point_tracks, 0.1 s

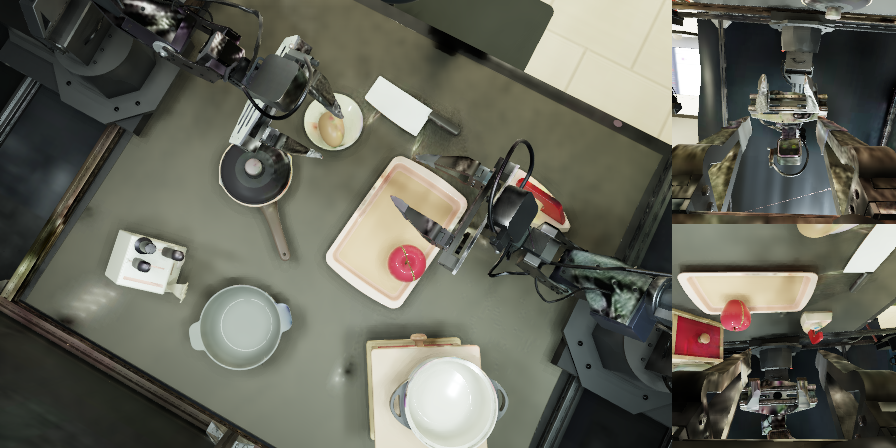R -14 -122 633, 75 43 51, 48 -88 3, 54. L 96 -55 603, -83 -52 19, -54 84 -4, 54. Camera 773, 0 -14 -99
0: (251.2, 81.9, 0.571)
1: (312.7, 157.6, 0.632)
2: (339.0, 109.5, 0.634)
10: (494.1, 230.2, 0.580)
11: (395.0, 205.5, 0.602)
12: (425.9, 157.1, 0.605)

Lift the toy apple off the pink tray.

10: (494.1, 228.0, 0.576)
11: (394.8, 202.7, 0.601)
12: (426.2, 154.2, 0.602)
